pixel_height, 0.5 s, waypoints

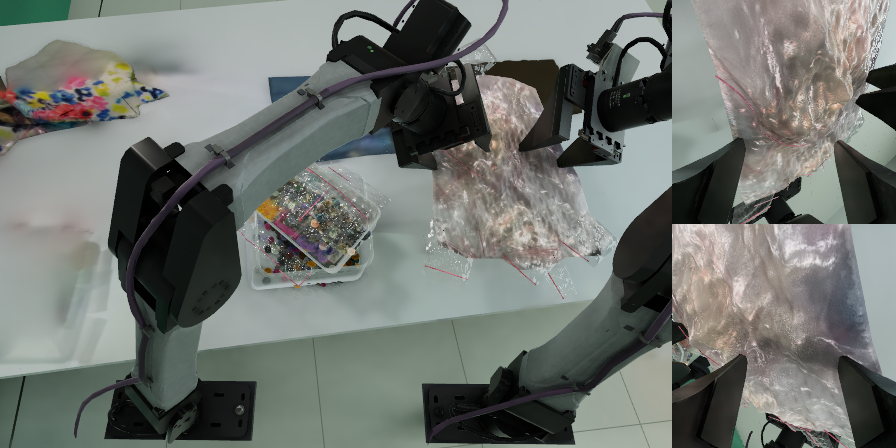R 312 534 369, -46 82 33, 86 50 -3, 76. L 174 518 356, 59 76 29, 79 -61 -2, 76. Camera 701, 0 91 42, 100 0 0

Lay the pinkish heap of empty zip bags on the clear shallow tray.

R507142205495480502498 L429140228503482492499
